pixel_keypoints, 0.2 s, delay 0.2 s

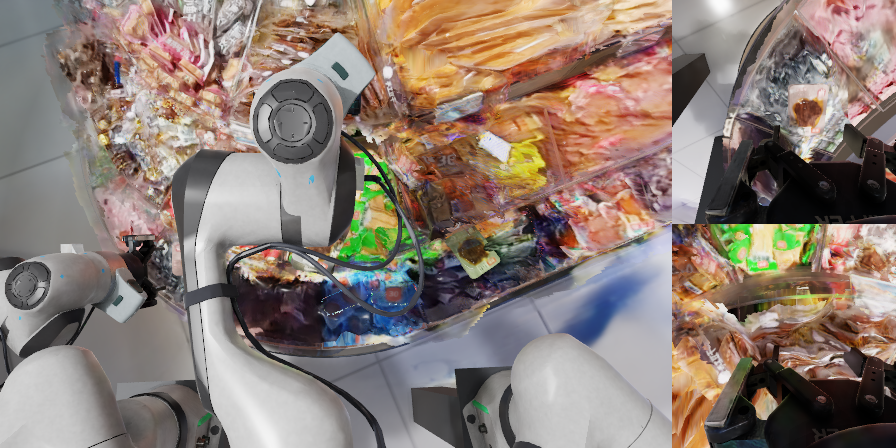R -39 -187 753, -1 -29 96, -100 -1 -1, 79. L -366 93 1055, 22 1 98, -4 -100 2, 78. Camera 1852, 0 -28 -96

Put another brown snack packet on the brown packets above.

R481384458514387471450376466 L291573500325533500327599500
